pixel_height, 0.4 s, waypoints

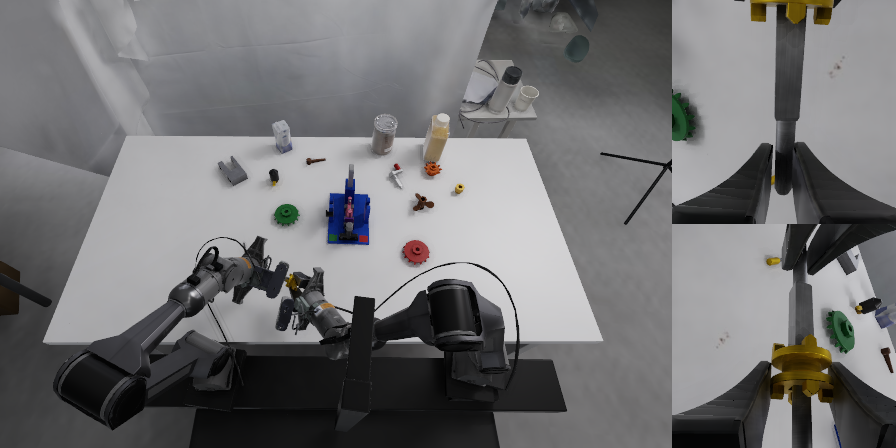R -84 839 345, -49 44 75, 27 -74 62, 33. L -171 829 376, 18 88 44, -35 47 -81, 10. Camera 927, 1 85 52, 100 -2 0

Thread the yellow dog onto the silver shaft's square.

R301285091500500501490 L262269098500500499490
